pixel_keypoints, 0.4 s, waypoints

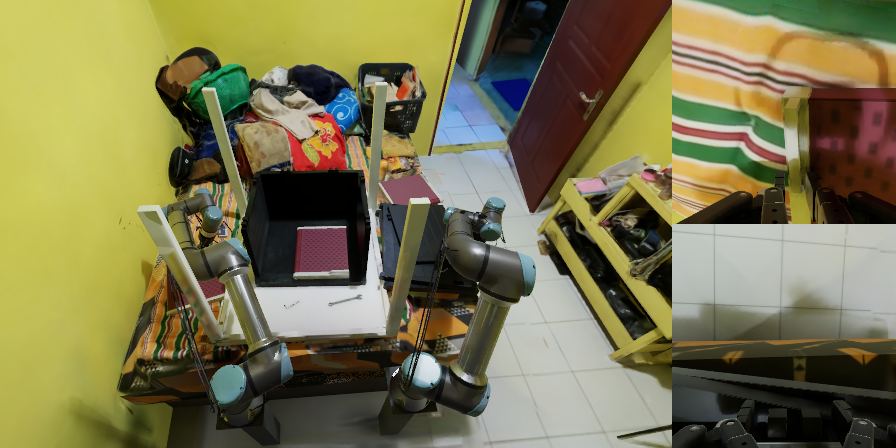R 633 143 1559, -7 73 68, 10 68 -72, 66. L -666 126 1639, -46 54 70, 26 84 -48, 21. Camera 1328, 0 -65 -76

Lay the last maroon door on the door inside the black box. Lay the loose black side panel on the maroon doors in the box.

R642517499631539490636550508 L371516494366538497366532491
